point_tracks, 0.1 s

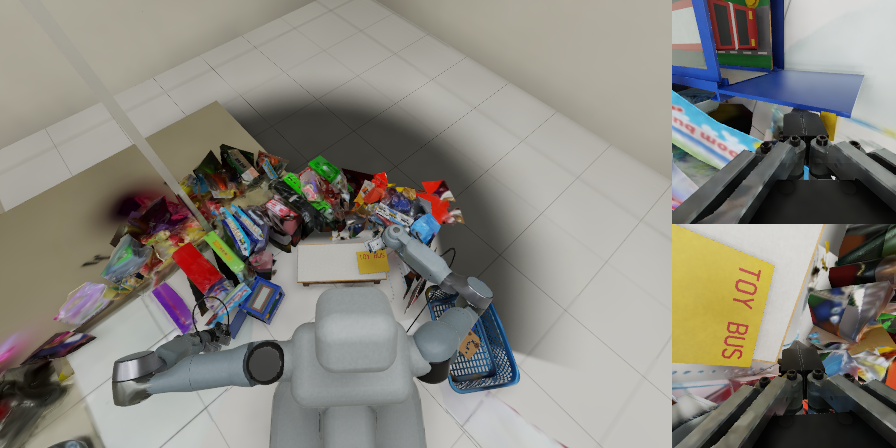R 180 84 1565, -18 11 98, -41 -91 2, 0. L -489 461 1476, 19 1 98, -34 94 6, 0. Camera 1647, -1 -47 -88
0: (381.1, 239.9, 1.448)
1: (374.1, 243.2, 1.565)
2: (372.4, 239.4, 1.565)
10: (214.0, 333.7, 1.358)
11: (228.0, 327.2, 1.476)
12: (229.5, 323.2, 1.475)

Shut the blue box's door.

0: (381.1, 239.8, 1.448)
1: (374.1, 243.2, 1.565)
2: (372.4, 239.4, 1.565)
10: (219.1, 334.7, 1.355)
11: (232.9, 327.9, 1.473)
12: (234.3, 323.7, 1.472)
